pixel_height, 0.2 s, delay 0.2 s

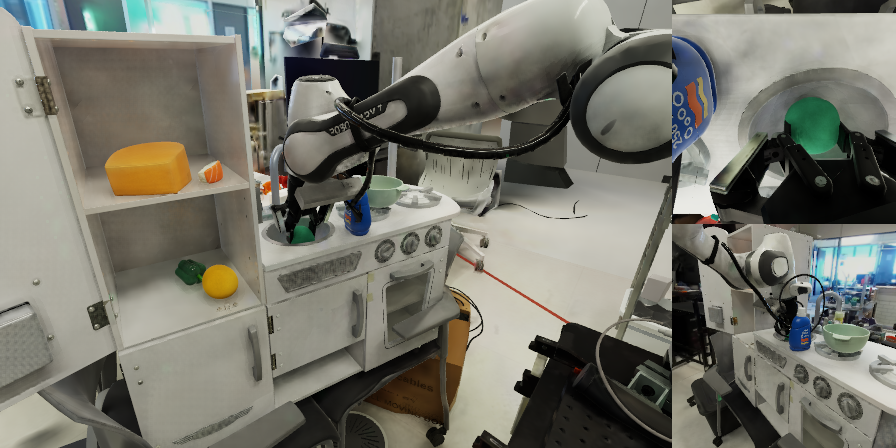R -78 354 752, -13 97 22, -85 1 -53, 51. Camera 606, 0 40 92, 100 0 0

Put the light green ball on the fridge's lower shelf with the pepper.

R304207338500494503460
